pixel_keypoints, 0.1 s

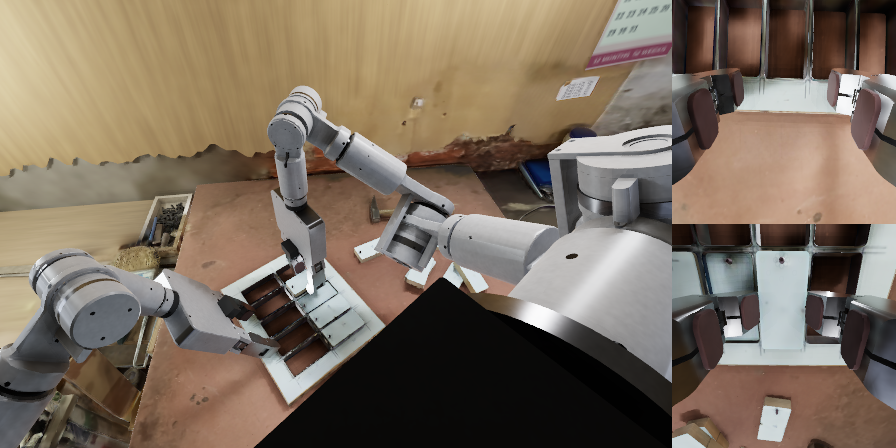R -81 150 871, 0 68 73, -58 -60 56, 51. L -184 255 768, 33 43 84, 61 58 -54, 102. Base. Head -41 47. Camera 774, 0 -68 -73

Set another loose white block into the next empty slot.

R467542500478598497463567503 L394645500437688500412630500 B500500500 E501500
